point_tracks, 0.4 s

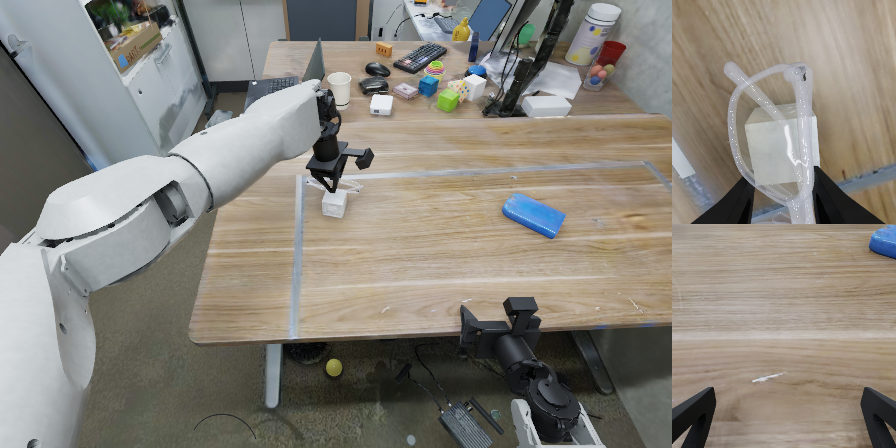R 302 174 667, -2 -47 88, 100 0 3, 89. L -5 -98 814, 17 66 73, -35 73 -58, 35. Camera 665, 0 -63 -78
0: (516.4, 360.2, 0.561)
1: (459.4, 310.8, 0.665)
2: (513.1, 310.4, 0.668)
10: (324.7, 142.9, 0.726)
11: (330.0, 191.6, 0.798)
12: (338.0, 176.7, 0.830)

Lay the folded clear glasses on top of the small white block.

0: (516.5, 360.2, 0.561)
1: (459.5, 310.8, 0.665)
2: (513.2, 310.4, 0.668)
10: (325.1, 148.7, 0.732)
11: (330.7, 196.0, 0.804)
12: (338.0, 182.4, 0.834)
